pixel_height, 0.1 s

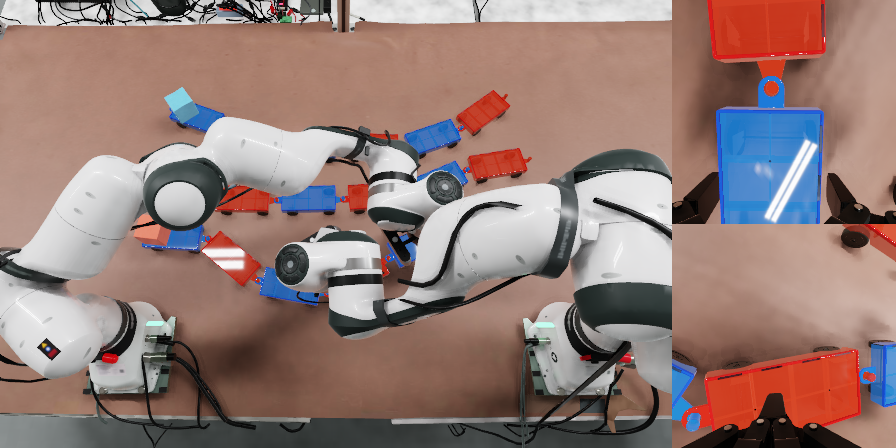R 20 981 217, 30 94 16, 85 -34 41, 0. L 193 1017 309, 0 100 0, -45 0 89, 89. Camera 1041, -1 94 34, 100 1 0

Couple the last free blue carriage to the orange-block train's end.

R349278051501500501500 L415243050500500500501
